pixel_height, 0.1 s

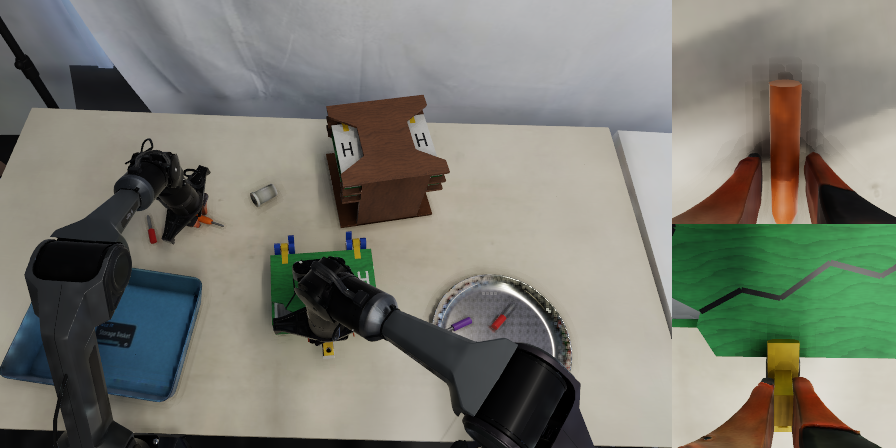R 3 776 198, 1 100 -1, 100 -1 9, 9. L -272 864 464, 4 99 13, 34 -13 93, 20. Camera 878, 2 89 46, 100 -2 0

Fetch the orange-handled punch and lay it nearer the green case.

R328332102500486500491 L197217013500500500480
